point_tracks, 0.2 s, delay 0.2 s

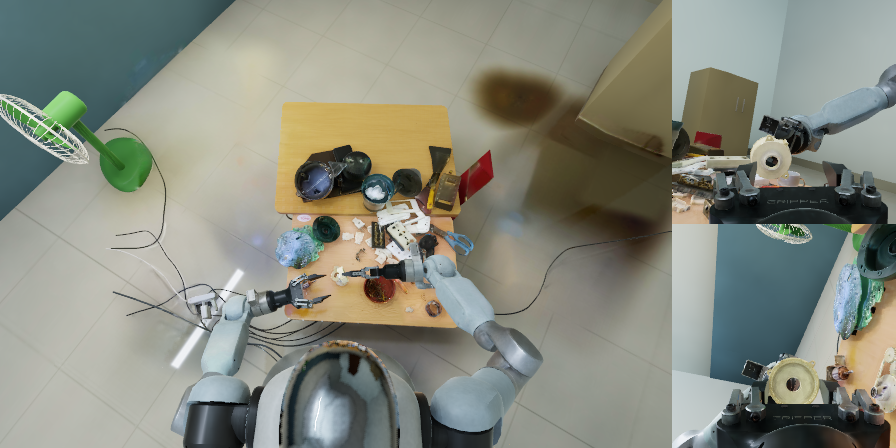R 32 162 1259, -99 7 11, 11 13 99, 52. L -31 196 1244, 96 -28 -4, 22 84 -50, 69. Camera 1354, 0 -36 -93
0: (383.1, 272.0, 1.246)
1: (344.8, 274.1, 1.223)
2: (346.8, 274.1, 1.294)
10: (290.6, 295.7, 1.249)
11: (329.4, 298.4, 1.222)
12: (323.6, 273.0, 1.266)

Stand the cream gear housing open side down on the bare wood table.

0: (381.0, 287.0, 1.237)
1: (343.7, 279.2, 1.216)
2: (343.6, 283.8, 1.273)
10: (290.6, 295.7, 1.249)
11: (329.4, 298.3, 1.222)
12: (323.6, 273.2, 1.266)
